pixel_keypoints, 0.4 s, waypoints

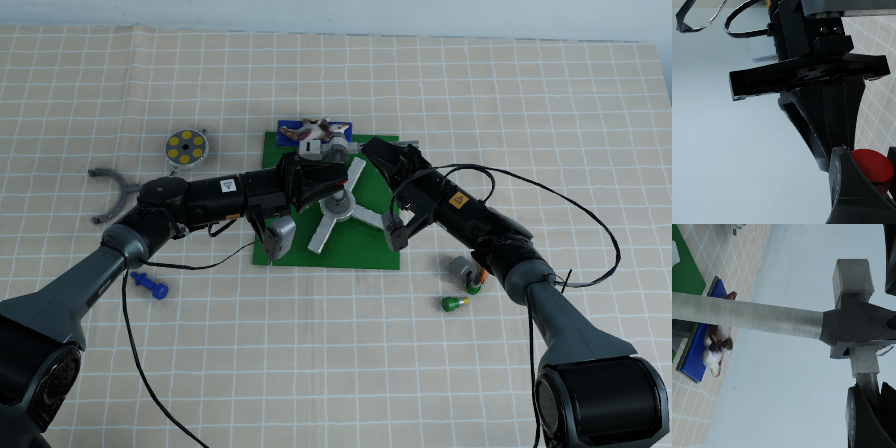R 53 -103 819, -71 -60 37, -15 -38 -91, 11. L -1 -61 791, 94 -19 28, -18 42 89, 23. Camera 927, 0 -40 -92

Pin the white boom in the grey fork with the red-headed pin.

R604463499539395494538385506 L409440506496432487499422513
